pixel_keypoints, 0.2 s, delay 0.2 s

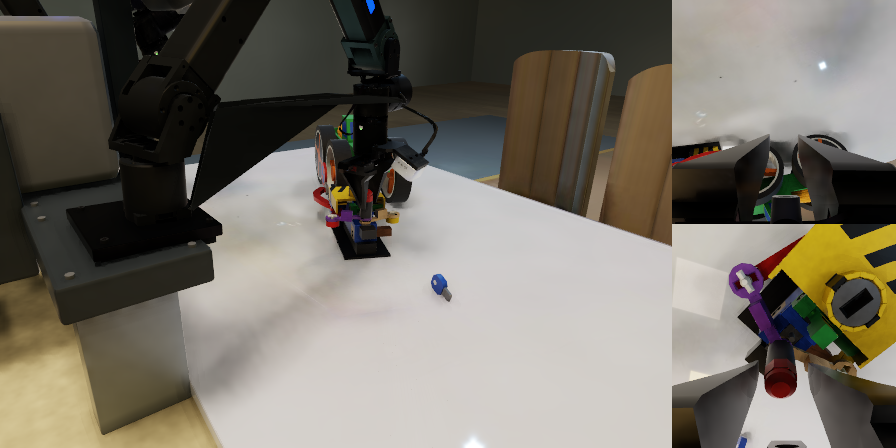R 55 -44 858, 0 92 38, 58 -31 75, 35. L -305 -243 1029, 34 74 58, -22 -53 82, 23. Camera 383, 0 -93 -37

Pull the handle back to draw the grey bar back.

R533349495521460492539446498 L324247500356323498355332503
